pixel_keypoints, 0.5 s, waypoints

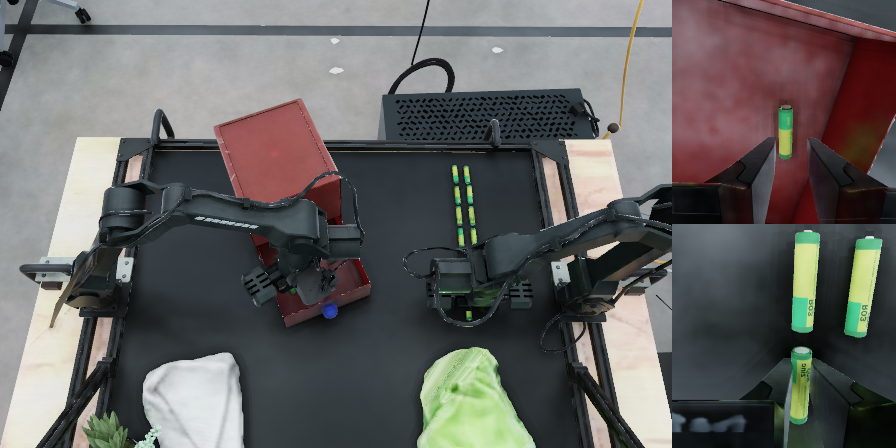R 262 160 1054, -1 42 91, 100 1 1, 9. L -86 108 1029, -13 46 88, -82 46 -35, 17. Camera 1037, -1 -42 -91

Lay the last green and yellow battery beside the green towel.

R650587484622617485645617485 L460556523450597523464585520
